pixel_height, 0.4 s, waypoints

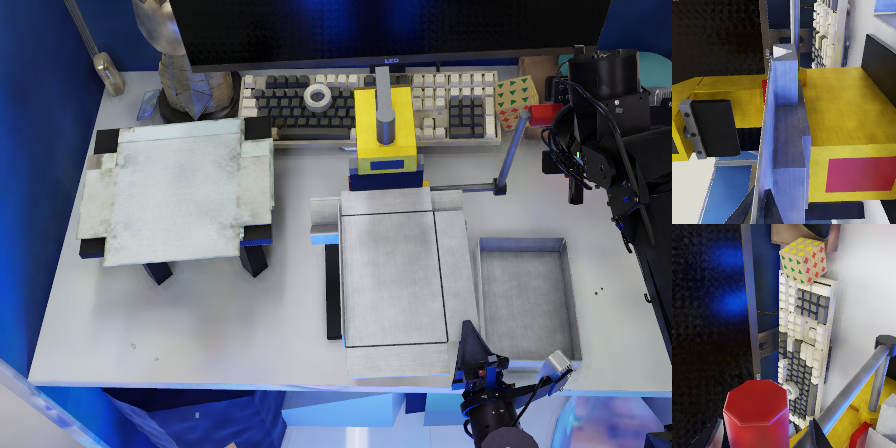R 213 694 561, -2 64 77, 2 77 -64, 40. L 106 860 365, -15 0 99, 0 100 0, 2. Camera 1011, -6 85 52, 100 7 0

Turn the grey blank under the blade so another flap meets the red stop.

R557115317500500500501 L468328151500501500498
